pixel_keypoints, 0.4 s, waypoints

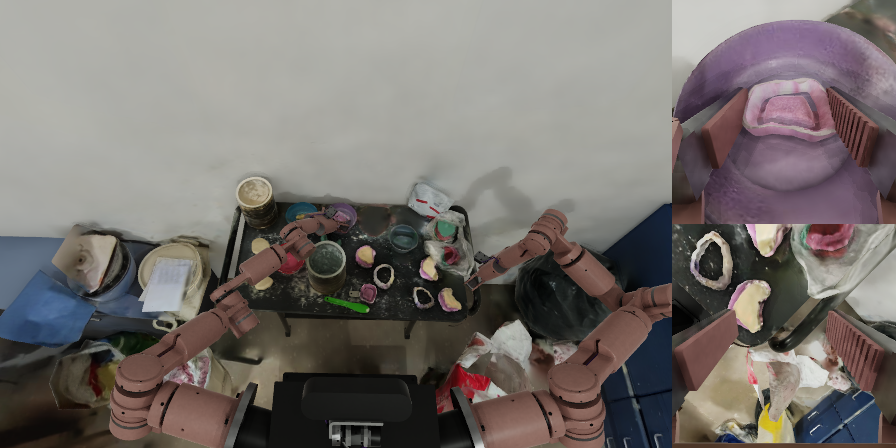R 415 159 1245, -12 35 93, 74 -60 32, 66. L 20 -22 1479, 47 -13 87, 76 56 -33, 57. Camera 1317, -2 -49 -87

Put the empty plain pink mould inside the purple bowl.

R656564500627595499647565501 L489497500516502498496480502
